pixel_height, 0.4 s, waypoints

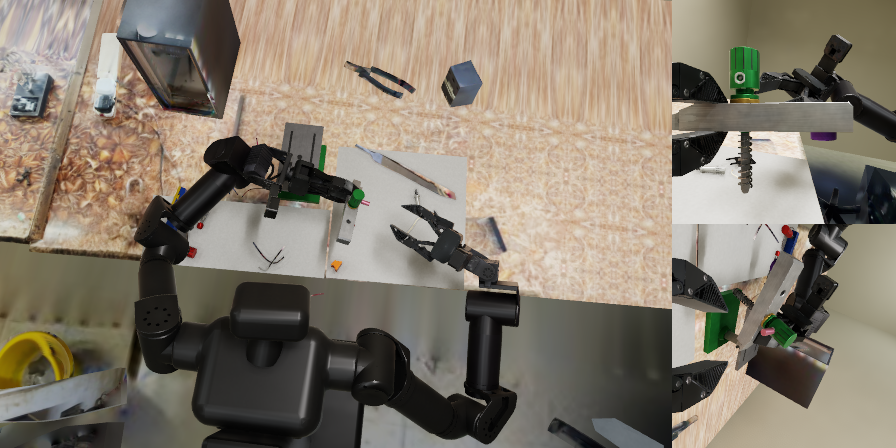R 160 1239 376, -81 13 57, 48 -41 77, 50. L 44 1251 439, 95 20 -25, -24 96 -16, 26. Camera 1445, 0 96 28, 100 0 0

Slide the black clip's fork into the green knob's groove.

R428226119459535499501 L352195194500500500474
